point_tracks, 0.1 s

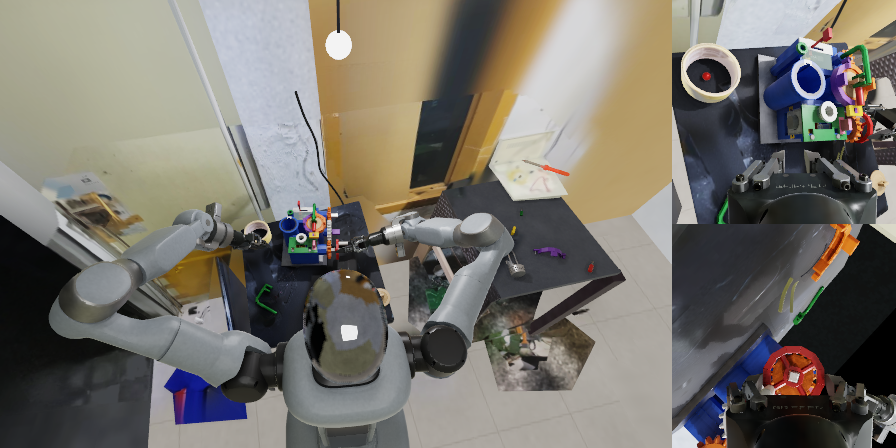R 6 95 1320, -96 27 6, -2 16 -99, 73. L -243 76 1208, 49 22 84, 86 -25 -44, 24. Camera 1247, -2 -54 -84
0: (368.8, 240.9, 1.313)
1: (337.8, 246.8, 1.365)
2: (337.6, 252.5, 1.274)
10: (239.3, 239.6, 1.107)
11: (269.9, 244.8, 1.198)
12: (259.8, 247.6, 1.218)

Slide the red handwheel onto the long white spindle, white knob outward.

0: (367.6, 240.7, 1.312)
1: (336.6, 247.0, 1.357)
2: (336.3, 251.7, 1.281)
10: (239.4, 239.6, 1.107)
11: (270.0, 244.7, 1.198)
12: (259.8, 247.6, 1.218)
